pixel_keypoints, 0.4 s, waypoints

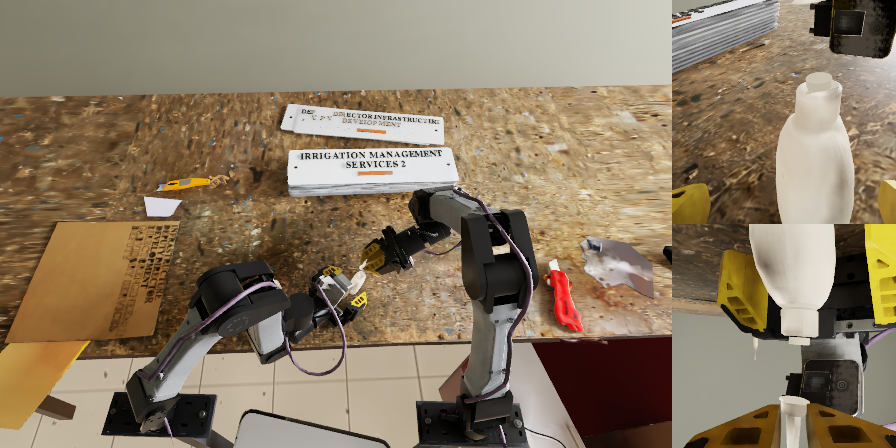R 69 89 912, -86 47 19, 36 82 -44, 11. L 32 143 975, 70 -48 52, 68 65 -32, 75. Camera 914, 1 -57 -82

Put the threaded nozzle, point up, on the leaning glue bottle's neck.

R578527511529559509532571514 L481632501530608499507570495
